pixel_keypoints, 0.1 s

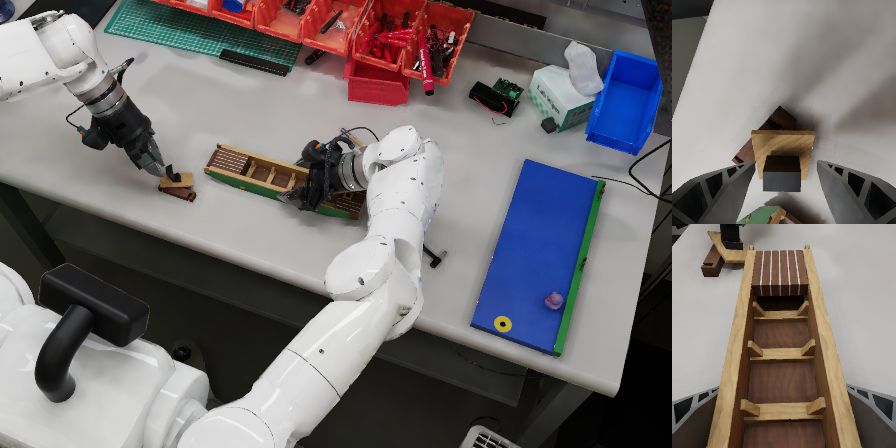R -87 -78 1391, -75 8 66, 34 -81 48, 66. L -333 -111 1382, 40 63 67, -24 -63 74, 37. Camera 1181, 0 -51 -86

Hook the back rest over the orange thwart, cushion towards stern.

R502429500451453507460426493 L294352503330407501332430504
